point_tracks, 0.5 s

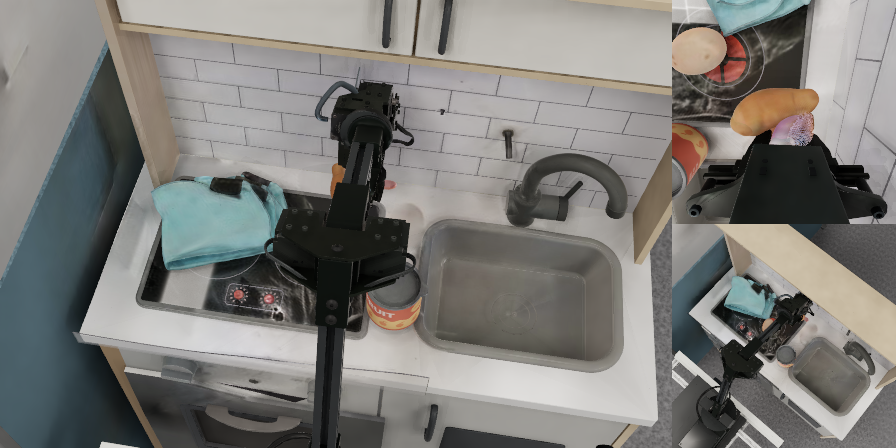R 43 -47 1002, 0 51 86, 10 -86 50, 20. Camera 951, 0 -55 -84
0: (375.9, 123.6, 0.899)
1: (370.5, 198.6, 0.992)
2: (373.2, 170.7, 1.013)

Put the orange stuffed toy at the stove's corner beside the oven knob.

0: (335.2, 142.2, 0.883)
1: (334.6, 209.0, 0.982)
2: (338.0, 194.8, 0.992)
